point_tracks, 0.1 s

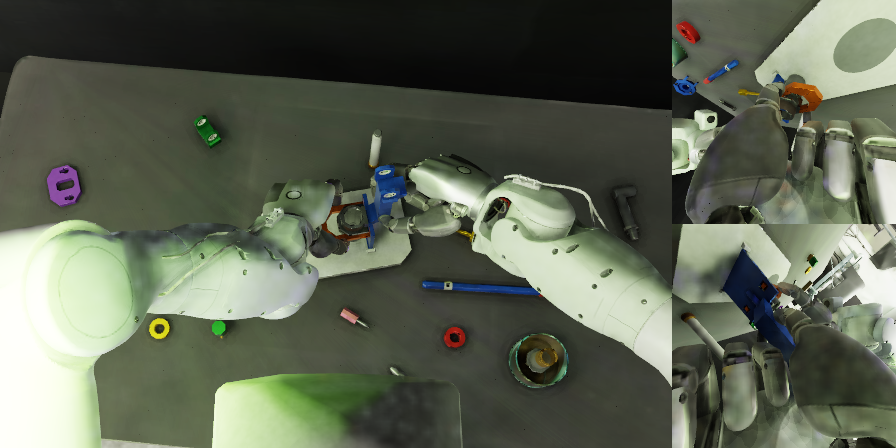R 66 -23 992, -72 31 62, 17 95 -27, 24, tips -49 -75 198, -48 -107 197, -29 -73 101, -9 -77 96, 10 -85 87. L 0 1 1028, 27 26 93, -18 -93 31, 52, tips -50 66 198, -50 130 198, -23 80 98, -2 81 92, 15 86 84. Camera 1053, 0 -28 -96
0: (451.0, 178.2, 0.917)
1: (379.1, 193.2, 0.998)
2: (384.9, 222.1, 0.986)
3: (-0.049, -0.075, 0.198)
4: (-0.048, -0.107, 0.197)
5: (-0.029, -0.073, 0.101)
6: (-0.009, -0.077, 0.096)
7: (0.010, -0.085, 0.087)
10: (311.5, 200.8, 0.916)
11: (331.4, 201.9, 1.039)
12: (340.3, 247.6, 1.016)
13: (-0.050, 0.066, 0.198)
14: (-0.050, 0.130, 0.198)
15: (-0.023, 0.080, 0.098)
16: (-0.002, 0.081, 0.092)
17: (0.015, 0.086, 0.084)

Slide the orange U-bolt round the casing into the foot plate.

0: (451.1, 178.3, 0.917)
1: (380.7, 201.0, 0.995)
2: (383.3, 214.2, 0.989)
10: (311.7, 200.7, 0.916)
11: (333.7, 213.6, 1.033)
12: (338.0, 235.5, 1.022)
